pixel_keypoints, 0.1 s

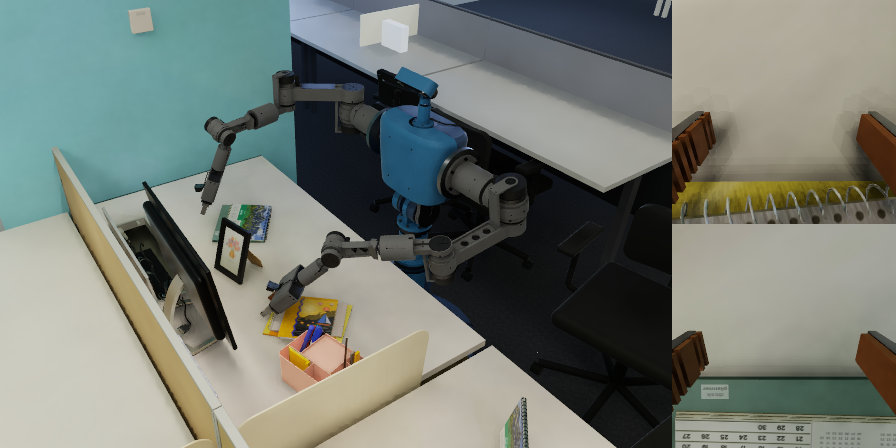R -472 -66 2179, -37 76 53, 1 -57 82, 68. L -208 249 1852, -66 52 54, 22 -55 81, 67. Camera 1269, 0 -83 -56

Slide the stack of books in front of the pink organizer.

R379433500368484498373462502 L461593499441606501431637496
